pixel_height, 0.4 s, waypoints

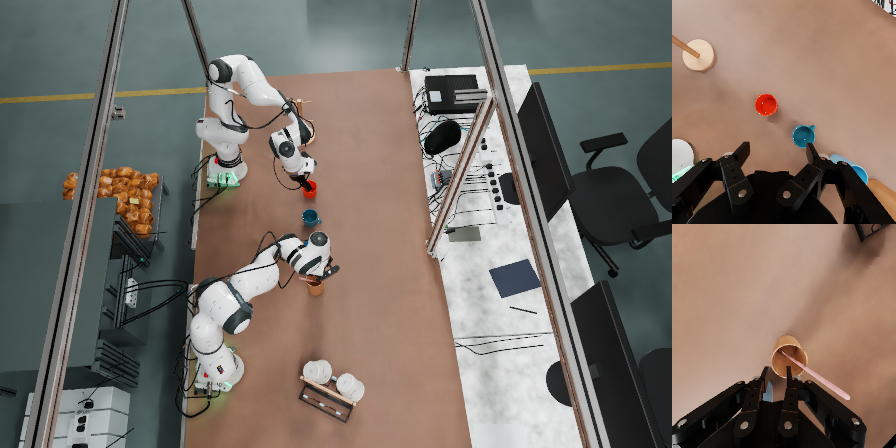R -79 2089 835, -2 100 1, -82 -1 -57, 30. L -163 2026 1254, 13 98 12, 67 0 -74, 89. Camera 2271, 0 89 46, 100 0 0

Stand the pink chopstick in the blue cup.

R312273205500454499514 L302185245500500500501
